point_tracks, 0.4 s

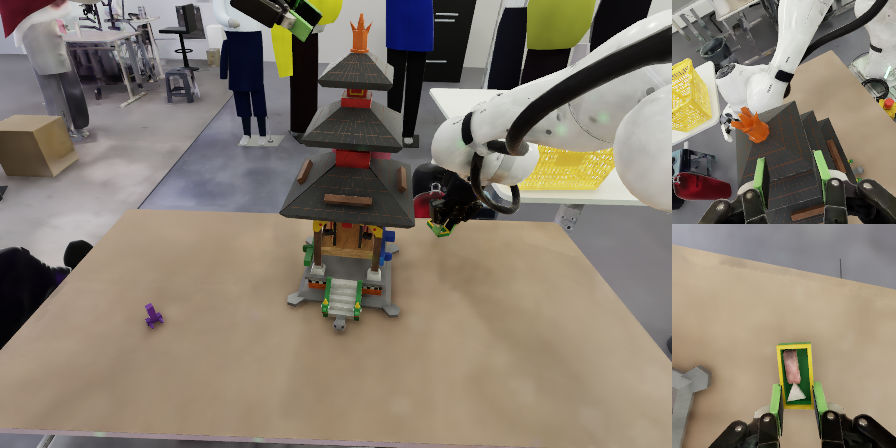R 266 12 918, -19 72 67, 95 -4 32, 30. L -40 -286 527, 81 52 29, -24 73 -65, 46. Camera 577, 2 -82 -57
0: (463.7, 191.3, 0.838)
1: (434.4, 229.2, 0.910)
2: (451.7, 228.3, 0.926)
10: (233.7, -37.0, 0.493)
11: (301.4, 32.3, 0.506)
12: (314.5, 15.1, 0.549)

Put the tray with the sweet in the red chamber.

0: (474.5, 186.9, 0.789)
1: (446.5, 227.8, 0.862)
2: (452.4, 226.4, 0.872)
10: (231.5, -33.7, 0.461)
11: (295.7, 52.5, 0.493)
12: (315.1, 24.3, 0.522)
